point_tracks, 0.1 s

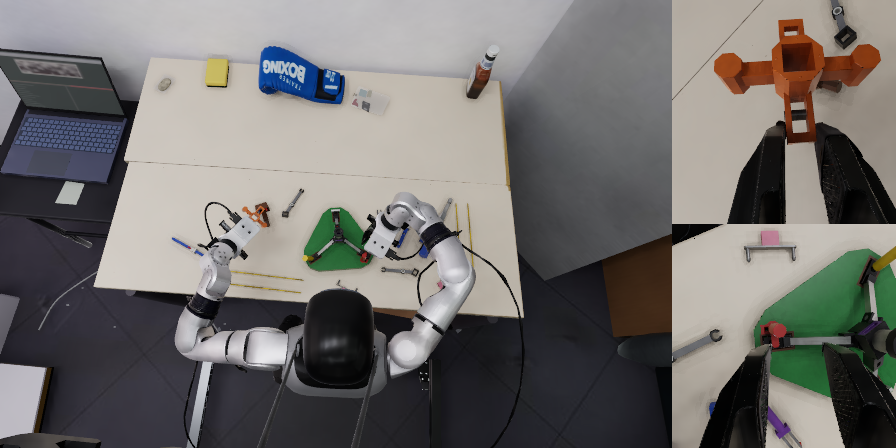R 86 55 983, -38 55 74, -85 -53 -3, 29. L -241 10 1020, 20 -44 88, 70 69 19, 15. Camera 1079, 1 -33 -94
0: (392.4, 219.1, 0.894)
1: (377.8, 250.4, 0.984)
2: (361.6, 240.3, 0.983)
10: (225.1, 250.1, 0.915)
11: (250.3, 232.2, 1.024)
12: (240.5, 223.0, 1.017)

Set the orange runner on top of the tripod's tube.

0: (399.4, 217.6, 0.887)
1: (378.7, 249.9, 0.971)
2: (363.0, 238.2, 0.966)
10: (224.7, 243.8, 0.906)
11: (241.4, 219.9, 1.011)
12: (235.9, 214.7, 1.003)
